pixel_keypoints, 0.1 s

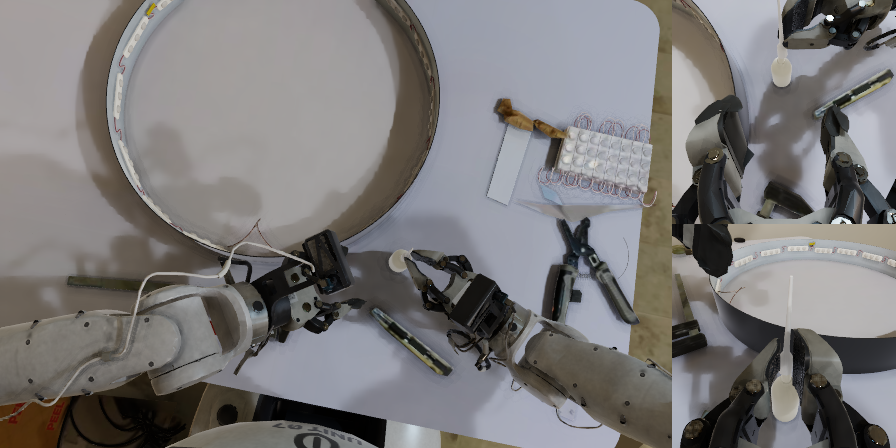R 109 48 784, -80 -60 9, 60 -79 11, 9. L 13 74 740, 75 -20 63, 39 91 -17, 59. Camera 897, 0 -18 -98

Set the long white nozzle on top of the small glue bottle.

R642626506570559507579542506 L437620500521624500497539501
